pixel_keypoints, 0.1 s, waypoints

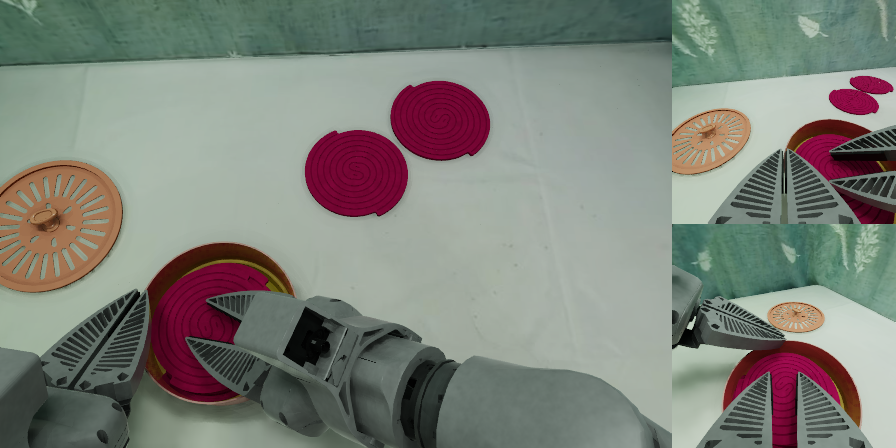R -119 98 488, -74 -7 67, 40 -85 35, 31. L -191 79 488, 12 -51 85, 99 14 -6, 3. Camera 538, -1 -40 -92

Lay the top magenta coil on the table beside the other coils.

R462681514365674512388610509 L231776500311625500293621500
